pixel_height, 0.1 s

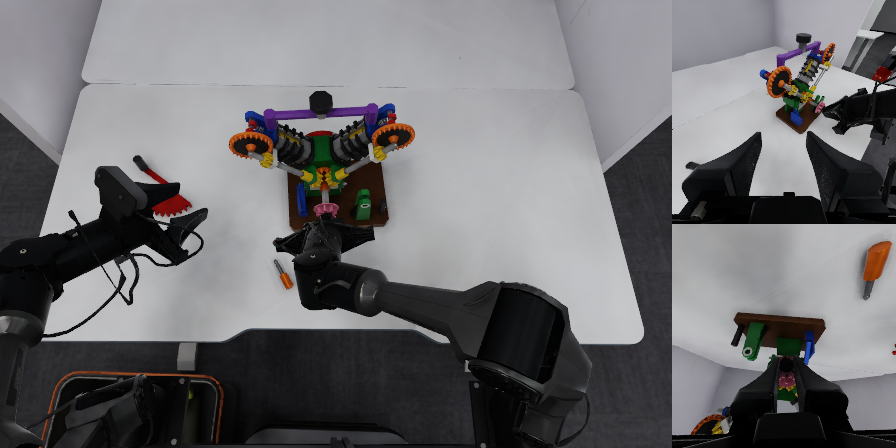R -4 734 305, 5 75 66, -99 14 -8, 17. L -220 612 291, 59 48 64, 74 0 -68, 57. Camera 849, 1 92 39, 100 -2 0

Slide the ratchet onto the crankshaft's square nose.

R327223115500500500483 L186203237500500500501
